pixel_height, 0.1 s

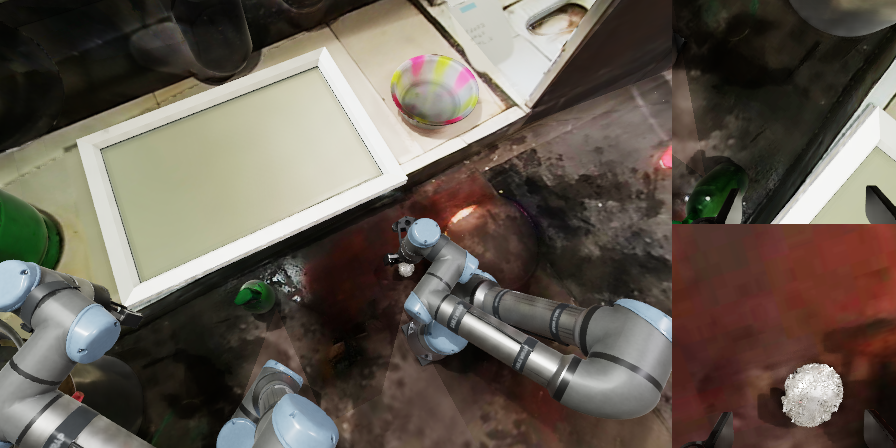R 227 1187 303, 0 100 0, 99 0 17, 88. L -482 845 102, 0 100 0, -91 0 42, 83. Camera 1263, 0 94 35, 100 0 0

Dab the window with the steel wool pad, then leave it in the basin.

R405263069500502500500 L124311418
